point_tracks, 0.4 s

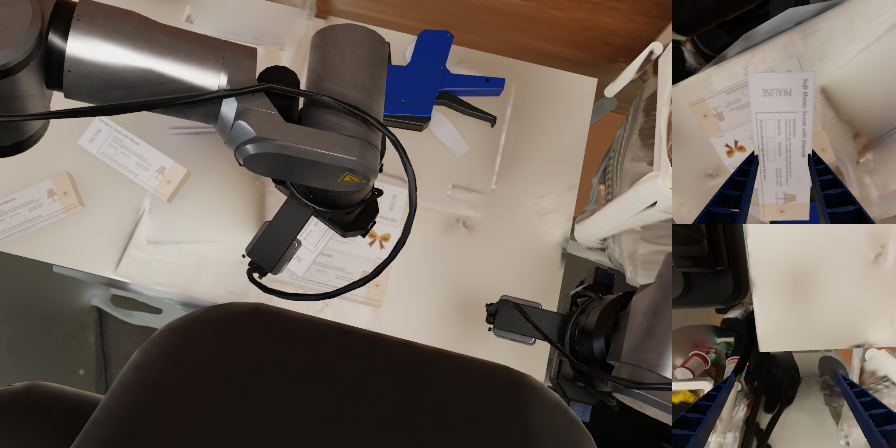R 265 140 785, 0 19 98, 25 -95 18, 99. L -17 -14 805, -9 30 95, -81 -57 11, 45. Camera 915, 0 -19 -98
0: (604.6, 343.2, 0.667)
1: (554.5, 395.8, 0.774)
2: (573.8, 295.1, 0.796)
10: (330.2, 174.6, 0.691)
11: (300.0, 196.5, 0.809)
12: (344.0, 227.6, 0.802)

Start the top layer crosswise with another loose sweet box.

0: (604.1, 343.4, 0.667)
1: (554.1, 396.1, 0.774)
2: (573.7, 295.1, 0.796)
10: (387.7, 198.3, 0.702)
11: (368.6, 232.1, 0.816)
12: (384.7, 236.1, 0.815)
